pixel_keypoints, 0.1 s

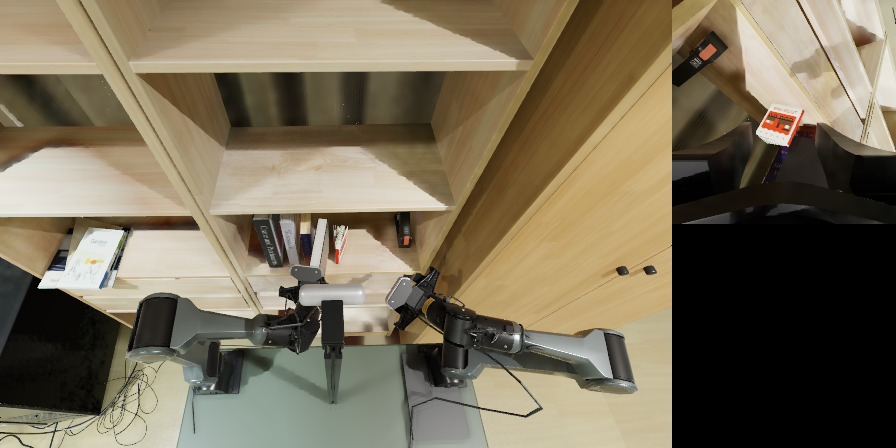R 169 166 807, -31 -13 94, -56 83 -7, 55. L -53 154 837, 8 -28 96, -99 -11 5, 27. Camera 917, 1 -56 -83

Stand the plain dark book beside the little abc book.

R593623500574576500556616500 L479602525479569521490571522
